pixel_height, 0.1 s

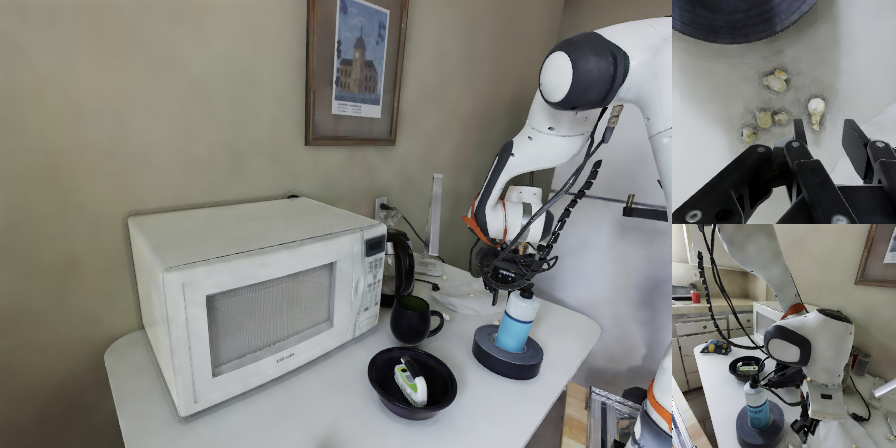R 498 471 839, 0 100 -1, -70 1 72, 34. Camera 544, 1 28 96, 100 -4 0

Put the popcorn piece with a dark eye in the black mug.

R500303072500501501501
